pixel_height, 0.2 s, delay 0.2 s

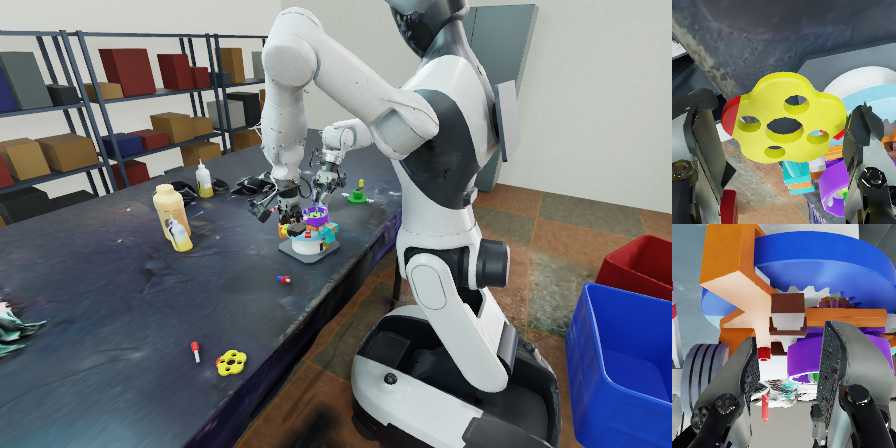R -60 527 1169, -27 88 -40, 82 0 -57, 34. L -140 503 911, -1 100 2, -61 -2 80, 67. Camera 684, 0 47 88, 100 0 0

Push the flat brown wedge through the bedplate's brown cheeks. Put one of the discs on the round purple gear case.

R325192181516487507554 L297220192499477500459
